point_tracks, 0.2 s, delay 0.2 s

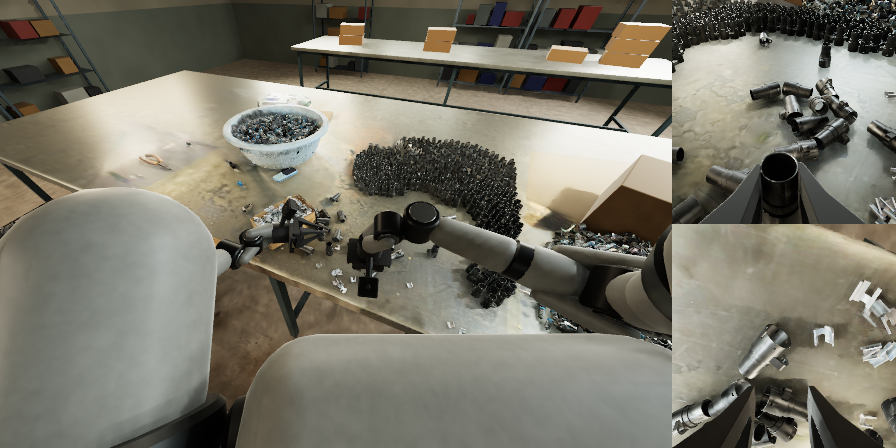R 81 117 625, 3 59 81, -99 -8 10, 28. L -50 22 692, 96 -4 29, 23 69 -68, 18. Base. Camera 610, 0 -70 -71
0: (370.6, 244.7, 0.528)
1: (375.7, 269.0, 0.623)
2: (357.5, 267.3, 0.627)
10: (277.2, 233.3, 0.657)
11: (320.3, 236.0, 0.679)
12: (317.9, 226.8, 0.705)
base: (0.000, 0.000, 0.000)

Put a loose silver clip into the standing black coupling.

0: (357.1, 256.7, 0.549)
1: (362.8, 276.9, 0.647)
2: (344.8, 277.3, 0.646)
10: (277.3, 233.9, 0.660)
11: (319.8, 233.3, 0.686)
12: (318.5, 228.5, 0.700)
